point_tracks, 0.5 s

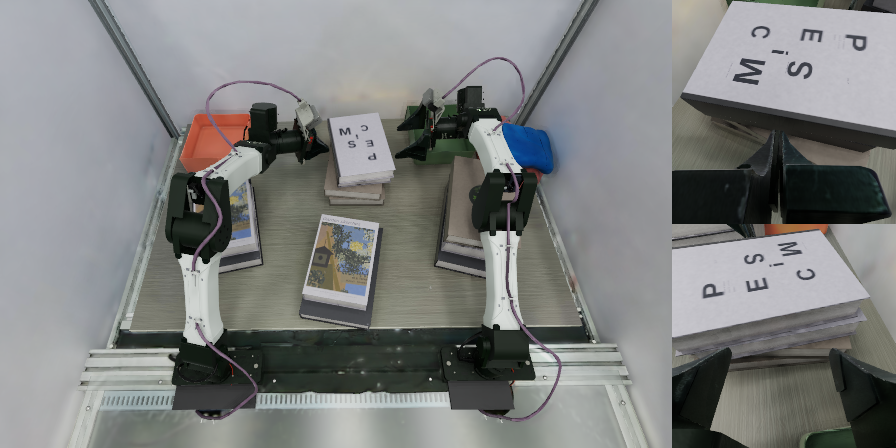R 184 -238 961, -98 -1 20, 11 -87 49, 93. L -31 -212 946, 89 -19 42, 37 83 -41, 0. Camera 853, -2 -50 -87
0: (446.3, 137.7, 0.937)
1: (401.2, 154.6, 0.934)
2: (401.9, 124.5, 0.989)
10: (283.3, 151.4, 0.895)
11: (326.1, 149.7, 0.941)
12: (323.5, 144.3, 0.950)

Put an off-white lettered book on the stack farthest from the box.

0: (444.7, 138.5, 0.938)
1: (399.8, 155.2, 0.931)
2: (400.2, 125.3, 0.987)
10: (283.4, 154.6, 0.901)
11: (325.7, 153.2, 0.949)
12: (323.1, 147.9, 0.958)
